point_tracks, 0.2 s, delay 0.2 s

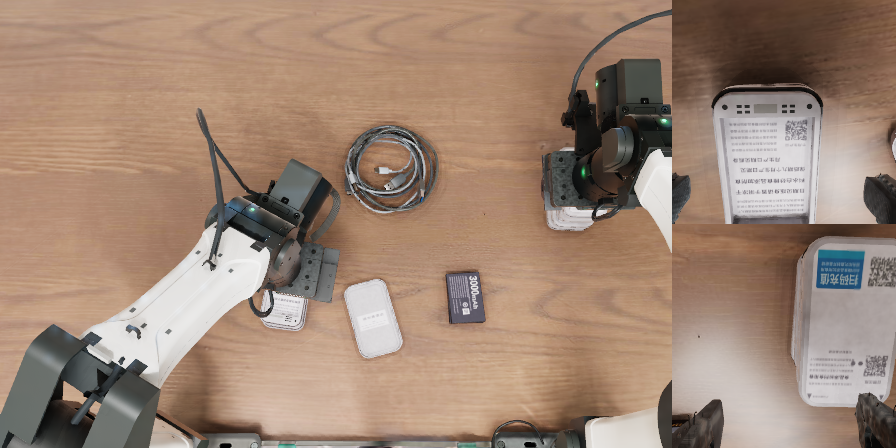R 305 -44 821, 2 12 99, 100 -2 -1, 63. L -65 69 852, 7 23 97, 98 16 -11, 79. Camera 890, -2 -33 -95
0: (608.4, 171.0, 0.702)
1: (538.3, 190.5, 0.822)
2: (602.6, 189.3, 0.821)
10: (273.3, 259.2, 0.736)
11: (324.0, 281.2, 0.847)
12: (252.9, 269.0, 0.858)

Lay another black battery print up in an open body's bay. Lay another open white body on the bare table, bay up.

0: (531.3, 253.5, 0.699)
1: (466.0, 258.0, 0.816)
2: (528.6, 256.8, 0.821)
10: (273.3, 259.3, 0.736)
11: (324.4, 281.4, 0.847)
12: (252.4, 269.0, 0.858)
